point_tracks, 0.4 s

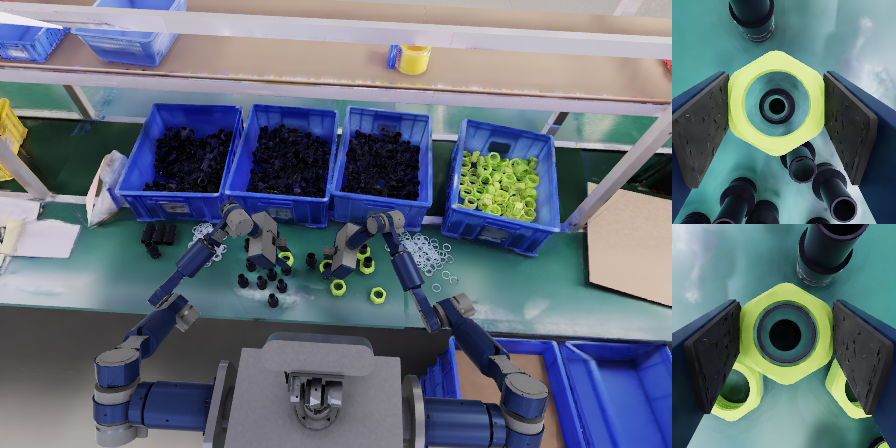R -28 137 1313, -43 44 78, 14 -83 54, 47. L -165 111 1293, 38 49 78, 3 84 -54, 47. Camera 1246, 3 -55 -84
0: (343.9, 251.6, 1.219)
1: (325.9, 275.1, 1.295)
2: (329.0, 257.0, 1.332)
10: (265.8, 241.3, 1.199)
11: (284.6, 267.7, 1.275)
12: (285.4, 249.2, 1.311)

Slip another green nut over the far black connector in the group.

0: (343.8, 251.6, 1.219)
1: (325.9, 274.3, 1.296)
2: (328.8, 257.7, 1.330)
10: (265.4, 242.1, 1.206)
11: (284.3, 267.4, 1.284)
12: (285.0, 250.4, 1.317)
